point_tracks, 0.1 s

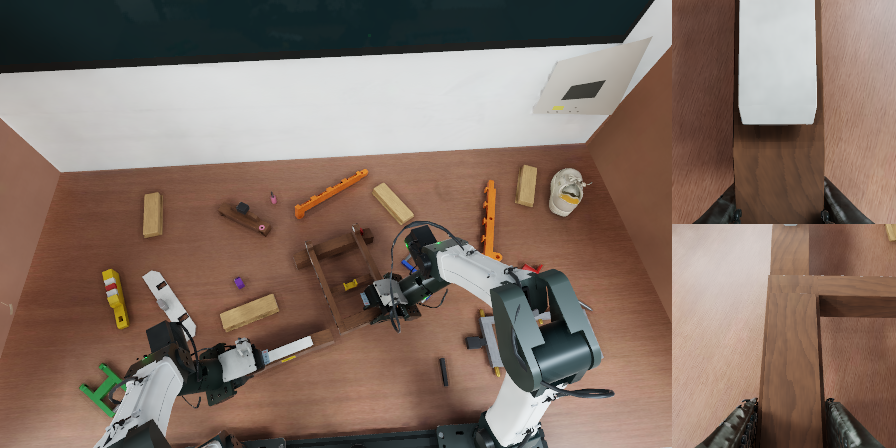R 81 199 795, -73 57 39, -37 -80 47, 28. L -194 315 776, 48 26 84, 36 82 -45, 29. Camera 865, -1 -48 -88
0: (416.4, 287.0, 0.748)
1: (377.0, 324.0, 0.783)
2: (367.9, 304.0, 0.806)
10: (202.5, 374.9, 0.675)
11: (249.2, 380.8, 0.765)
12: (243.6, 358.4, 0.787)

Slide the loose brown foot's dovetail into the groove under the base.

0: (416.4, 286.3, 0.745)
1: (374.3, 317.7, 0.787)
2: (370.5, 309.4, 0.797)
10: (202.5, 374.9, 0.675)
11: (247.5, 374.0, 0.771)
12: (245.2, 364.8, 0.780)
